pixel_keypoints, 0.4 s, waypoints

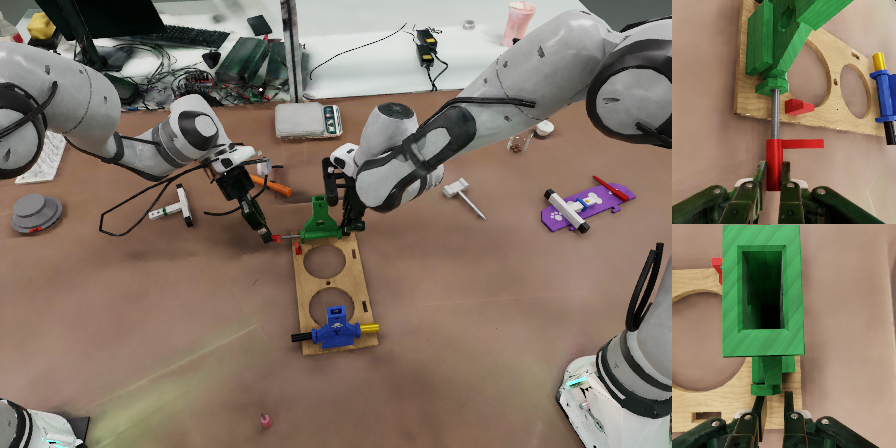R 25 10 1047, -26 63 73, -12 -77 62, 18. L -165 29 1026, 47 86 21, 10 19 -98, 15. Camera 857, 0 -62 -79

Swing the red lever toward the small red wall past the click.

R525455500511514500509496500 L415450507440515515441513500
